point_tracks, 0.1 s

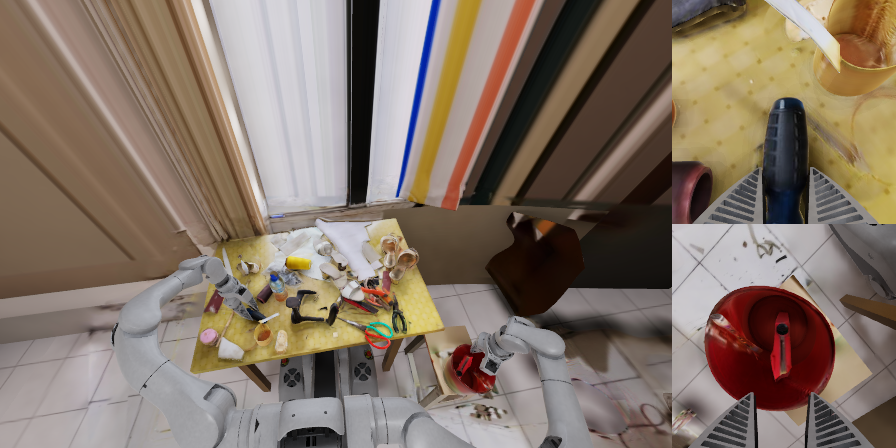R 563 510 1001, 13 58 81, -81 -41 43, 42. L -372 403 1149, 30 75 59, -42 66 -62, 34. Camera 1121, -3 -69 -72
0: (490.9, 348.9, 0.904)
1: (488.4, 359.6, 0.988)
2: (471.8, 349.6, 1.014)
10: (239.0, 298.5, 1.077)
11: (249.2, 319.2, 1.132)
12: (256.7, 308.6, 1.165)

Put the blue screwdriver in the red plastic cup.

0: (491.0, 349.0, 0.904)
1: (488.6, 359.7, 0.987)
2: (471.7, 349.5, 1.014)
10: (237.8, 297.5, 1.069)
11: (249.2, 316.9, 1.128)
12: (254.7, 309.3, 1.152)
